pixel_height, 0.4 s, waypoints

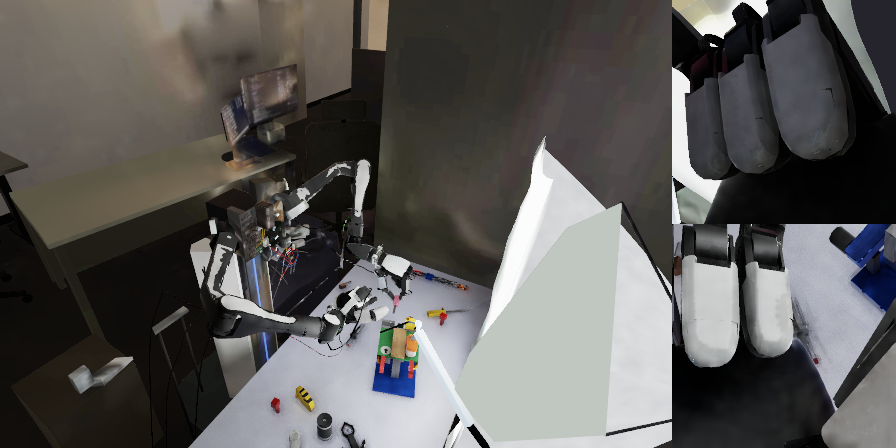R 135 878 935, 97 24 10, 19 -41 -89, 89, tips 29 131 76, 32 16 84, 22 77 10, 38 76 -3, 52 74 -17. L 215 952 1039, -3 65 -76, 94 -25 -25, 14, tips 33 -89 72, 34 -47 74, 21 -71 12, 36 -70 -1, 51 -70 -13. Camera 1092, 0 53 85, 100 0 0

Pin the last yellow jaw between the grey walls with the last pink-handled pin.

R373301213483478482505t500499500i500501500 L394304139497494499486
